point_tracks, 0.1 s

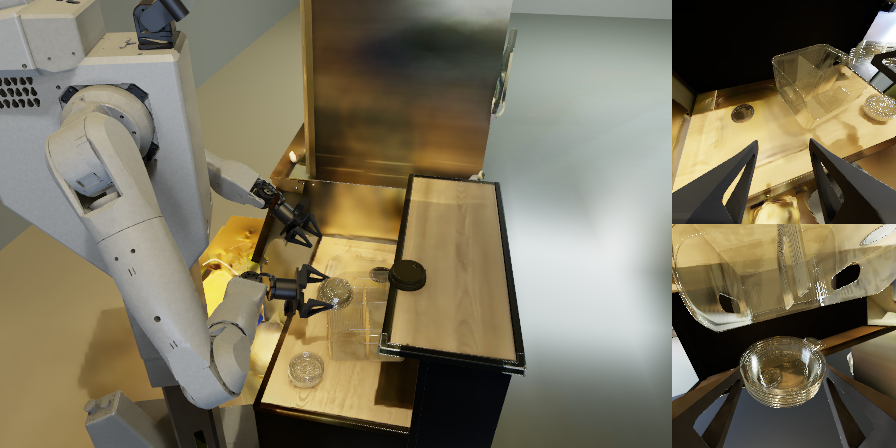R -23 185 1390, 97 11 22, -7 -74 67, 88. L -69 49 1612, 75 66 -7, -50 49 -71, 60. Camera 1135, 0 -83 -56
0: (283.4, 288.9, 1.364)
1: (328.7, 309.5, 1.354)
2: (326.4, 276.3, 1.426)
10: (285.4, 214.3, 1.620)
11: (307.0, 246.3, 1.583)
12: (320.6, 233.1, 1.640)

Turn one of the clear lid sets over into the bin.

0: (293.7, 297.1, 1.370)
1: (339.3, 313.8, 1.339)
2: (337.7, 286.9, 1.425)
10: (285.4, 214.3, 1.620)
11: (307.0, 246.3, 1.583)
12: (320.6, 233.0, 1.640)
